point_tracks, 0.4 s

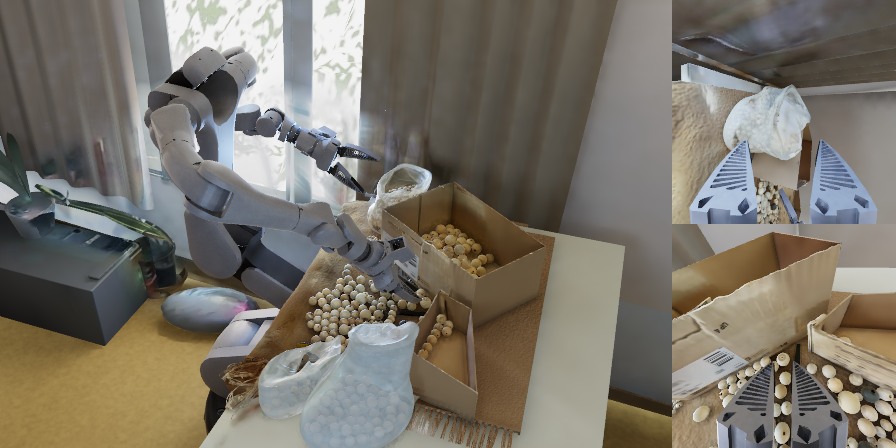R 205 181 1812, 60 48 64, 14 72 -67, 29. L 99 -147 2089, 88 48 -4, 34 -68 -65, 119. Camera 1232, 0 -83 -56
0: (389.6, 273.5, 1.735)
1: (412.8, 286.2, 1.828)
2: (416.9, 301.2, 1.795)
10: (333.8, 155.8, 2.093)
11: (377.8, 157.6, 2.044)
12: (360.4, 191.4, 2.134)

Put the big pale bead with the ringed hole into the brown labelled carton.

0: (396.7, 271.8, 1.741)
1: (417.6, 286.6, 1.836)
2: (421.3, 302.0, 1.801)
